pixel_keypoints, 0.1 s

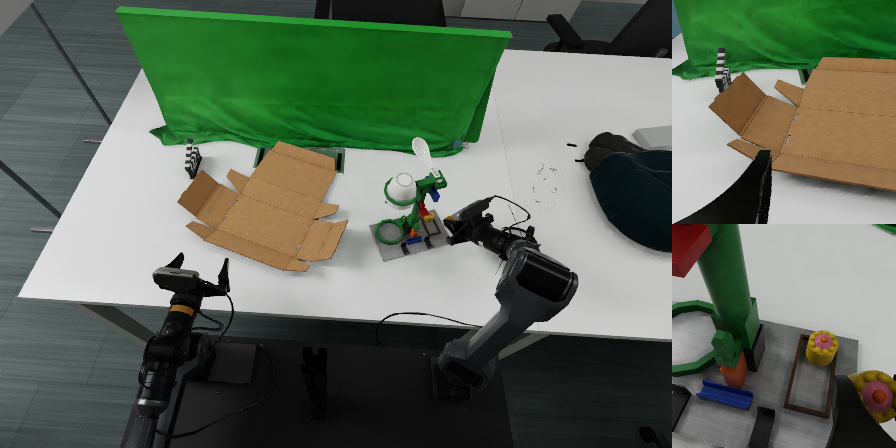R 324 -9 1014, -41 -31 86, 86 -45 25, 26. L -312 88 852, 6 -71 70, 99 13 4, 100. Camera 934, 2 -52 -85

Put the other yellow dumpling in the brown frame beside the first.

R640519518602505514612496514 L350622500
